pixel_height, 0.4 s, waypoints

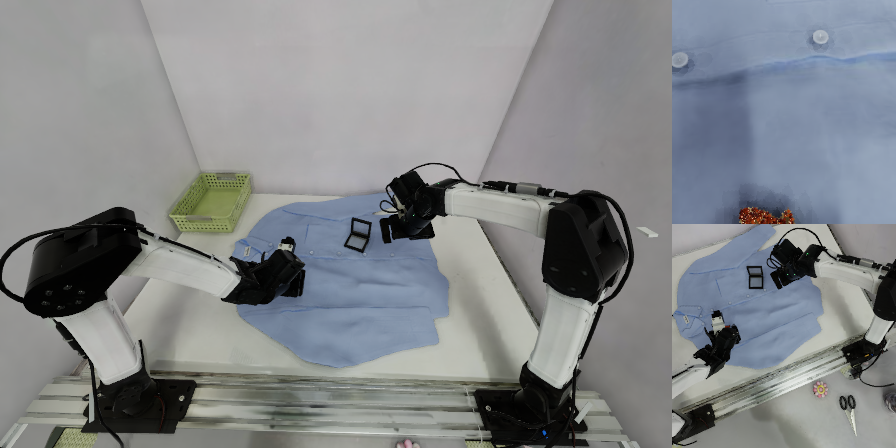R 196 536 566, -6 89 46, -99 2 -15, 93. L -120 611 475, 14 67 73, 98 -1 -19, 64. Camera 652, 1 66 75, 100 -2 0

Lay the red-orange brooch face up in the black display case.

R401234124502500501501 L287277033503495502499
